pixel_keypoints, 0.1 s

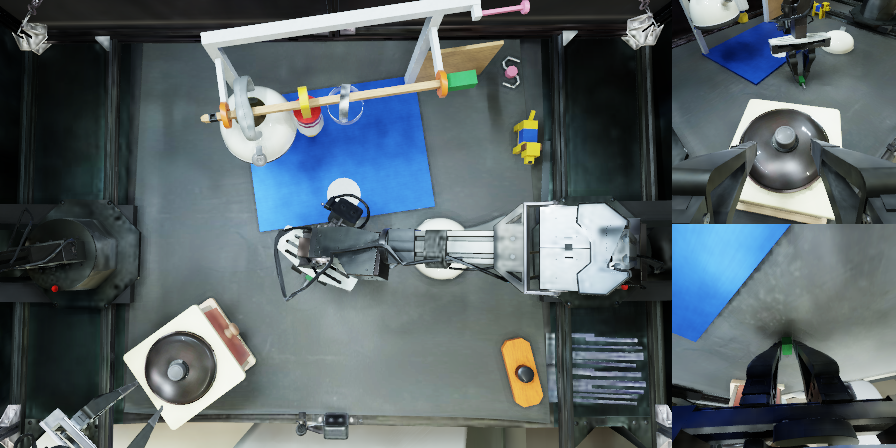R -43 90 853, -10 24 97, 85 52 -4, 14. L -287 264 675, 60 -59 54, 72 69 -4, 46. Camera 870, -1 -6 -100

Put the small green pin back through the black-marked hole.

R479555451471566458481575458 L236863497325790497293739498
